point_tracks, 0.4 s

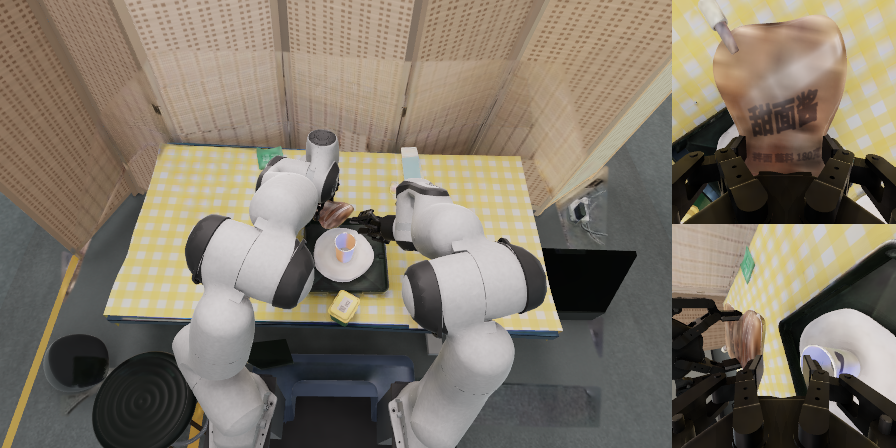R 72 6 1273, -73 -4 68, 50 65 58, 42. L -40 -48 1301, -2 51 86, 55 -72 43, 70. Camera 1255, 3 -51 -86
0: (391.1, 227.8, 1.191)
1: (354.5, 219.4, 1.256)
2: (363.8, 232.3, 1.291)
10: (323.0, 186.4, 1.198)
11: (331.2, 198.8, 1.321)
12: (315.2, 218.8, 1.282)

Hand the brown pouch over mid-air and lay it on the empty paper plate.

0: (396.3, 231.8, 1.201)
1: (358.9, 217.5, 1.248)
2: (364.8, 230.5, 1.290)
10: (326.7, 183.7, 1.197)
11: (330.4, 200.6, 1.312)
12: (322.2, 212.1, 1.289)
